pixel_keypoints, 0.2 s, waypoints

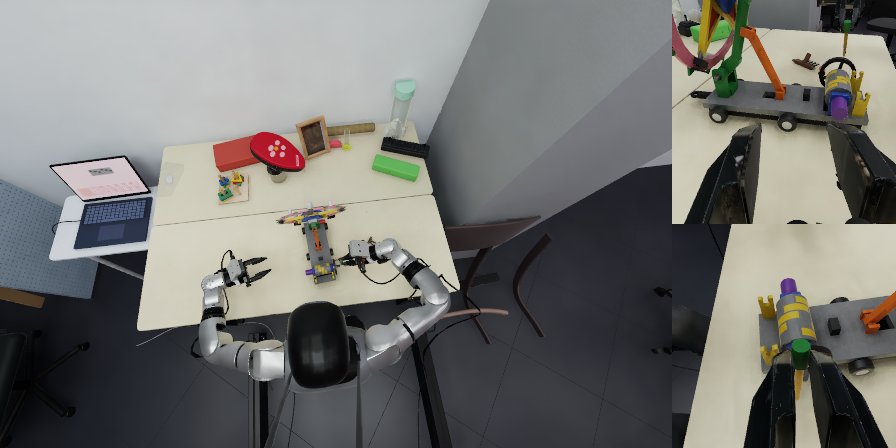R 25 124 891, -85 31 43, -11 -89 43, 9. L -230 135 891, 90 -33 28, 42 84 -35, 38. Camera 994, -2 -38 -93

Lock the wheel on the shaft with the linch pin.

R540539502504553494504545491 L394582500434575498428547502
